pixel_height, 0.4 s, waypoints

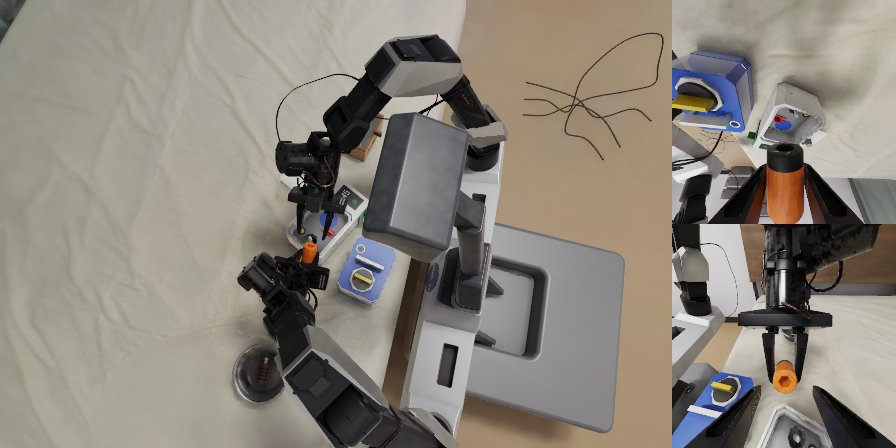R -51 807 229, -19 69 -70, -97 -1 25, 48. L -61 854 189, 18 71 68, -97 1 24, 30. Camera 1051, 0 96 29, 100 0 0

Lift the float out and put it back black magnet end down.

R311245218499500500501 L309255197500500500489
